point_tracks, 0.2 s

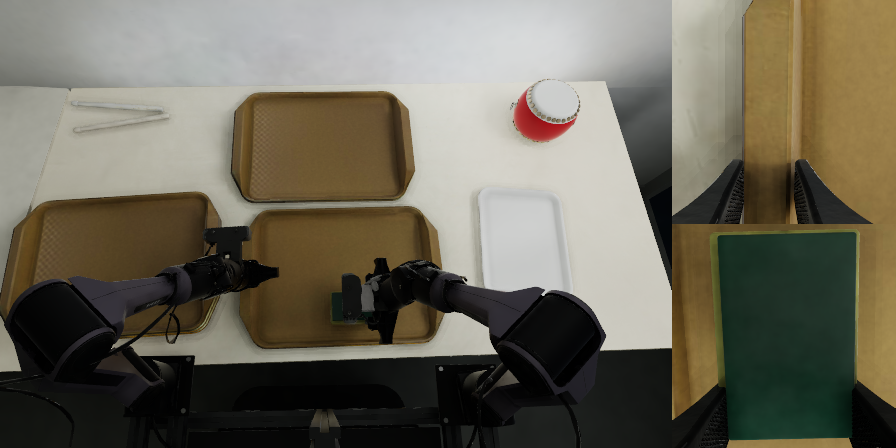R 71 170 899, -26 35 90, -3 -93 35, 56. L -191 104 924, 6 7 100, 100 -7 -5, 27. Camera 942, 2 -36 -93
0: (392.2, 294.8, 0.791)
1: (371.1, 325.3, 0.885)
2: (369.1, 288.2, 0.912)
10: (229.4, 275.5, 0.805)
11: (257.3, 272.1, 0.923)
12: (235.5, 273.4, 0.926)

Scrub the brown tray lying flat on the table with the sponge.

0: (401.1, 277.5, 0.807)
1: (378.7, 299.3, 0.909)
2: (378.2, 282.9, 0.921)
10: (229.4, 275.8, 0.806)
11: (250.8, 273.2, 0.925)
12: (241.5, 273.8, 0.926)
